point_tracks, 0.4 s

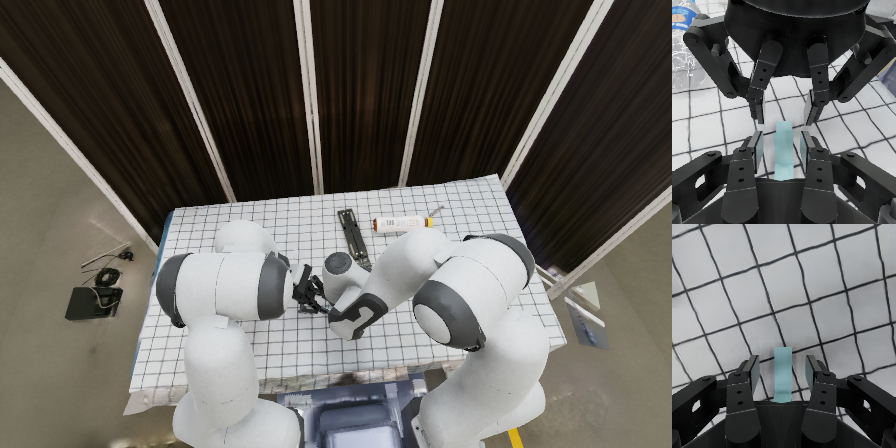R 13 280 1161, 2 56 83, -25 80 -54, 42. L -32 263 1165, 75 54 39, -26 78 -58, 34. Camera 1159, -3 -56 -82
0: (339.4, 295.4, 1.061)
1: (342.3, 301.1, 1.178)
2: (337.6, 319.0, 1.144)
10: (297.1, 287.3, 1.118)
11: (323.8, 312.0, 1.149)
12: (328.3, 297.1, 1.180)

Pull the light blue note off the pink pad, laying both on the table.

0: (338.9, 295.8, 1.064)
1: (341.7, 301.5, 1.180)
2: (337.0, 319.3, 1.147)
10: (298.0, 288.5, 1.122)
11: (324.1, 313.4, 1.154)
12: (328.6, 298.6, 1.185)
